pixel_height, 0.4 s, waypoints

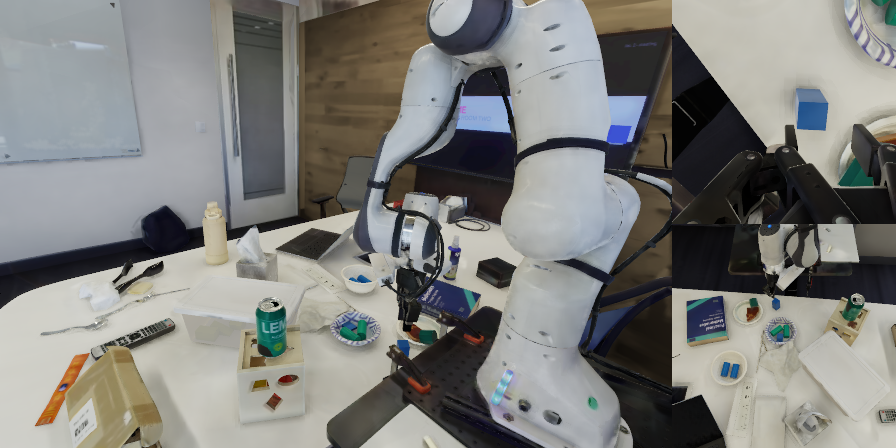R 202 523 722, -2 100 -3, -5 3 100, 45. Camera 650, 1 34 94, 100 -4 0

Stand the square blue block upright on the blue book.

R403350040503505498499
